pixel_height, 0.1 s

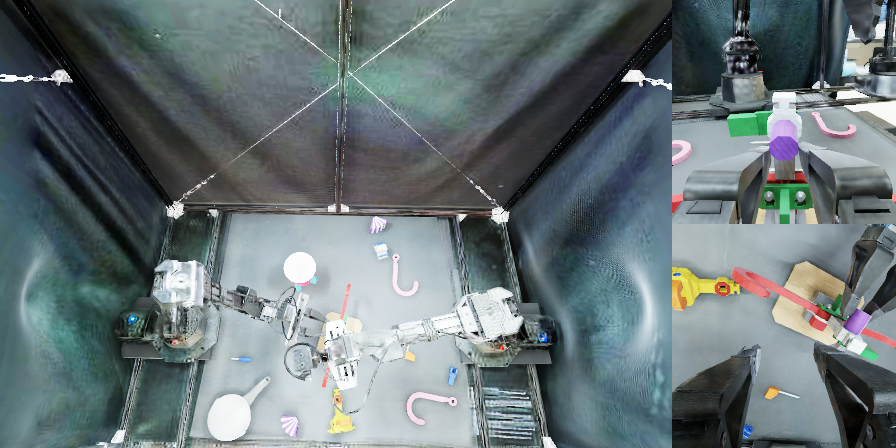R 20 1019 115, -12 99 1, -19 -4 98, 39. L -2 1106 204, 97 1 -25, -25 1 -97, 19. Camera 1240, 1 90 44, 100 -1 0

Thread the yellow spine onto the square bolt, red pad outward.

R337359223496523506501 L330326134500498500487
